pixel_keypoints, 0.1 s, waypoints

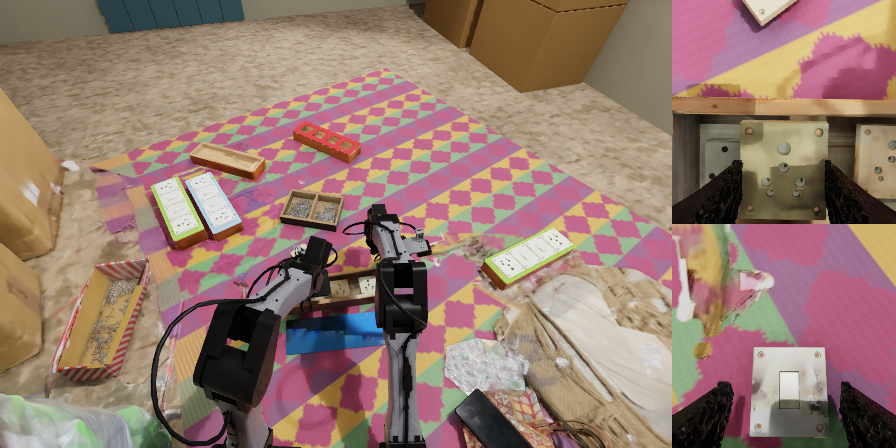R 223 123 997, 62 45 64, 9 77 -63, 69. L -72 176 922, -5 26 96, 99 -12 9, 51. Camera 881, 0 -65 -76

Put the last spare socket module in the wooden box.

R552542513569547514576587508 L473591513485596510463602510
